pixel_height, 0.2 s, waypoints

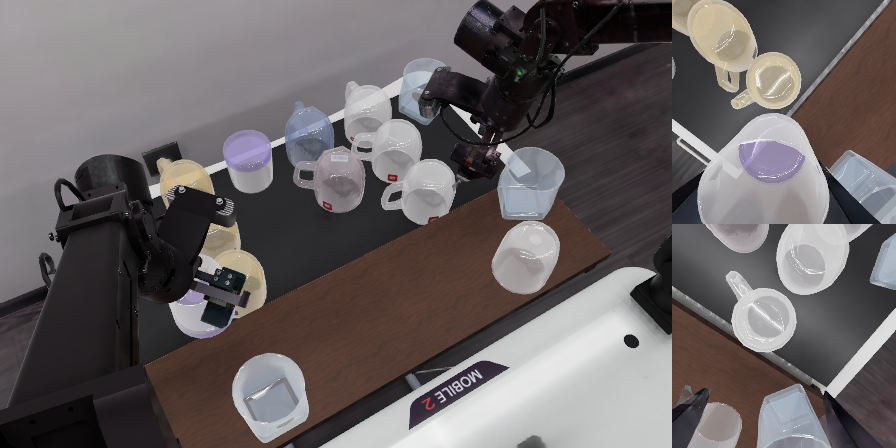R 196 631 538, -16 98 10, 43 -2 90, 86. L -163 621 317, 12 94 31, 94 -1 -35, 72. Camera 785, 0 83 55, 100 0 0

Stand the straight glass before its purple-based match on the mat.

R498152163505509509501 L206261175502498500459
